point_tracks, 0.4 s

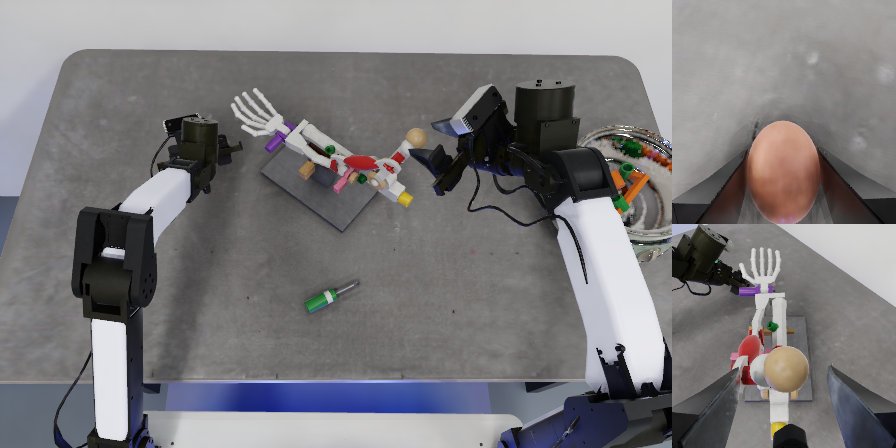R 130 -120 727, -65 -24 72, 63 -70 34, 53. L -284 -157 1069, -21 -33 92, 96 -24 14, 42. Camera 928, 2 -43 -90
0: (501.0, 152.0, 0.640)
1: (412.0, 157.1, 0.714)
2: (441.2, 124.2, 0.739)
10: (199.9, 161.9, 0.959)
11: (216.3, 146.2, 1.073)
12: (187.1, 152.8, 1.065)

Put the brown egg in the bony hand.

0: (501.0, 152.1, 0.640)
1: (411.9, 157.3, 0.714)
2: (441.3, 124.1, 0.739)
10: (190.2, 159.2, 0.888)
11: (207.7, 143.0, 1.002)
12: (179.8, 149.0, 0.995)
